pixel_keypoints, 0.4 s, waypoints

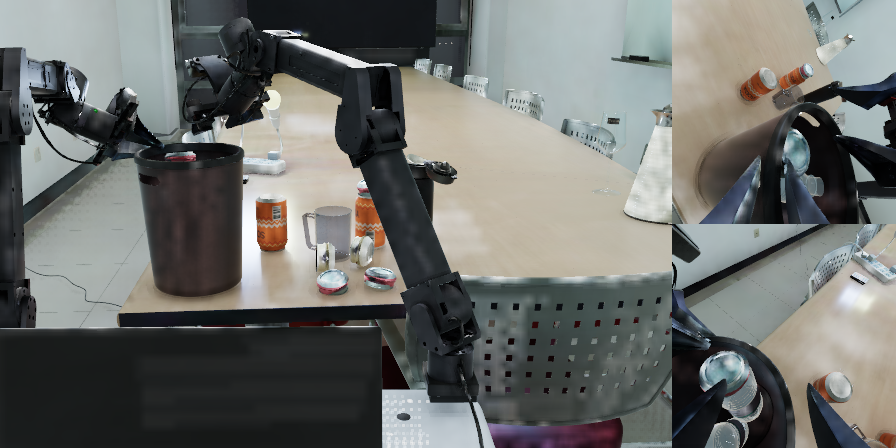R -227 -181 1307, -52 40 76, 74 -25 63, 67. L -338 -139 1308, 81 33 49, 59 -55 -59, 19. Camera 488, -1 -96 -29

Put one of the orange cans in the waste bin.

R456313553403366541443356550 L257350499324380501316397498
